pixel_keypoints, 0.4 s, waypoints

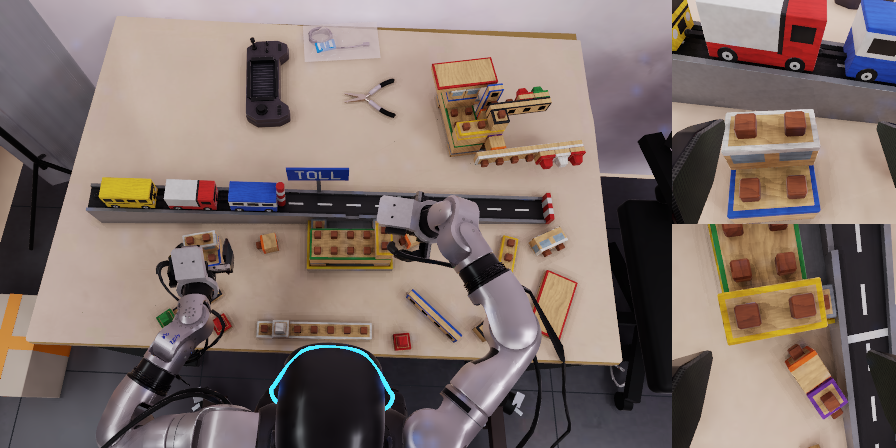R 120 16 906, -38 18 91, 18 -95 26, 81. L -250 41 931, -9 -72 69, 99 -10 2, 81. Camera 985, 0 -34 -94

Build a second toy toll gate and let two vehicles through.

R614514497563557499581477493 L361616521391540530337555526
